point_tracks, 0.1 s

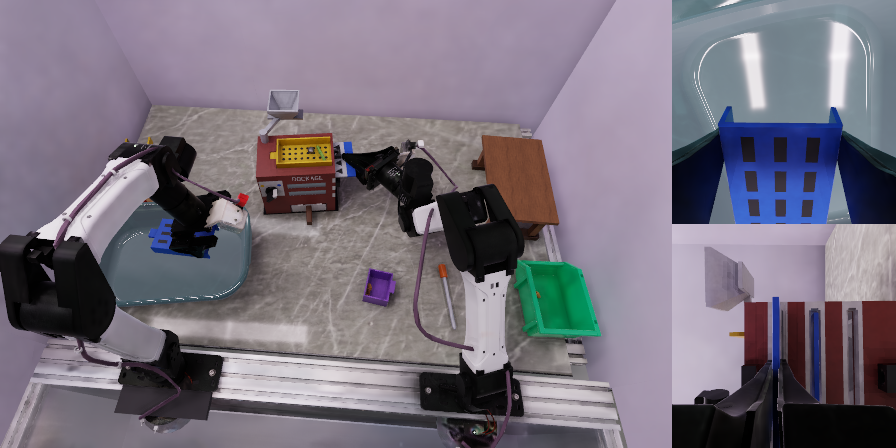R 31 -160 914, -66 -66 37, -1 50 87, 4. L -280 30 826, 34 52 78, -11 85 -52, 74. Camera 849, 1 -50 -87
0: (384.3, 188.4, 0.870)
1: (349.0, 153.8, 0.904)
2: (348.7, 160.3, 0.925)
10: (167.8, 206.7, 0.732)
11: (199.6, 257.2, 0.801)
12: (211.9, 219.6, 0.850)

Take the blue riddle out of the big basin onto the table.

0: (384.3, 188.4, 0.870)
1: (349.0, 154.4, 0.906)
2: (348.7, 159.8, 0.923)
10: (165.7, 202.7, 0.722)
11: (201.5, 244.3, 0.804)
12: (208.3, 222.8, 0.831)
